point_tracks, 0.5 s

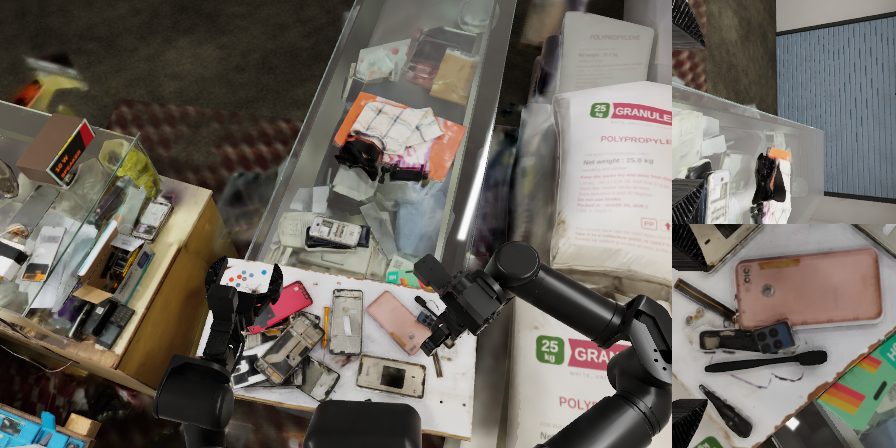R 245 246 1096, 0 47 88, 79 -55 29, 105. L -184 77 1098, 15 -72 68, 99 14 -7, 105. Camera 1134, -2 -48 -87
0: (458.4, 319.0, 0.990)
1: (426.0, 352.9, 1.078)
2: (467.0, 318.3, 1.114)
10: (237.1, 303.8, 1.016)
11: (280.4, 263.1, 1.093)
12: (225.2, 254.8, 1.102)

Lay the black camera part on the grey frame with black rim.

0: (457.4, 318.2, 0.994)
1: (425.8, 353.2, 1.081)
2: (466.3, 318.6, 1.118)
